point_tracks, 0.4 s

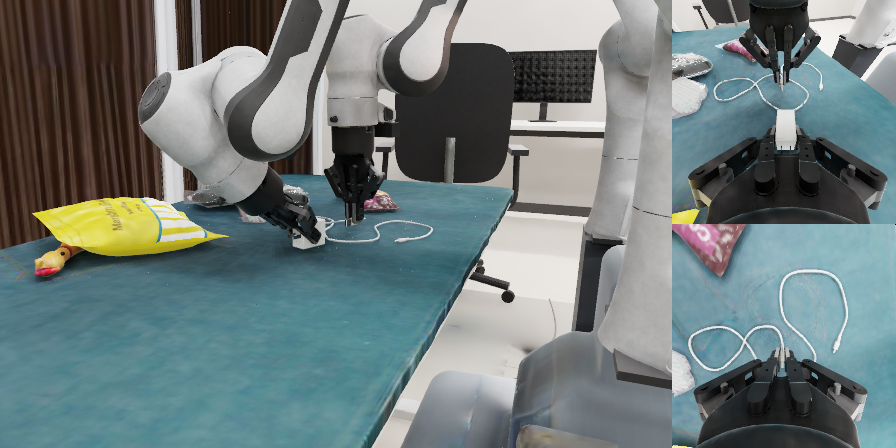R 33 -22 971, 3 97 25, 73 15 -66, 7. L -52 13 872, 51 51 69, 73 16 -66, 25. Camera 244, 0 -97 -23
0: (353.1, 145.4, 0.941)
1: (349.0, 210.9, 0.980)
2: (360.0, 212.9, 0.962)
10: (259.1, 191.4, 0.789)
11: (314.2, 234.3, 0.857)
12: (294.8, 229.6, 0.887)

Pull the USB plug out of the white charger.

0: (357.6, 147.6, 0.958)
1: (353.0, 212.4, 0.992)
2: (361.3, 213.9, 0.979)
10: (260.9, 191.8, 0.793)
11: (310.7, 232.4, 0.870)
12: (302.2, 230.4, 0.883)
